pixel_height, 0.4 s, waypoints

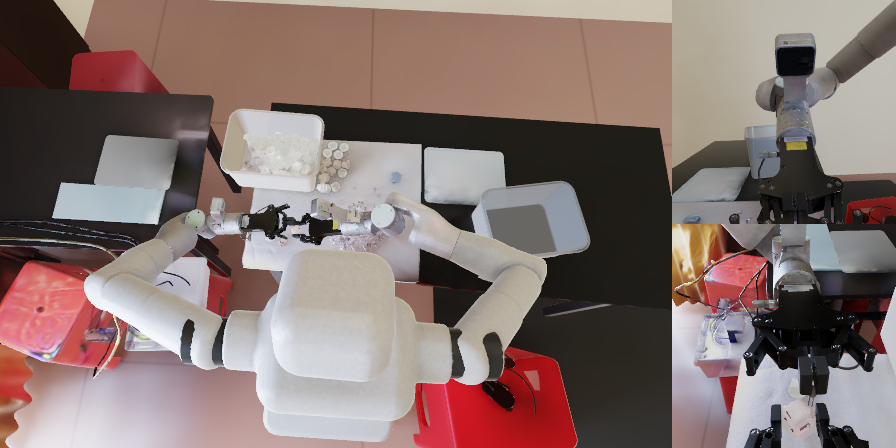R -82 1083 329, -88 47 5, 5 0 100, 28. L -101 1040 338, 96 -26 -4, -4 0 -100, 2. Camera 1219, 1 95 30, 100 -2 0

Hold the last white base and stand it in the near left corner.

R299230136500500500484 L291223173500500500498
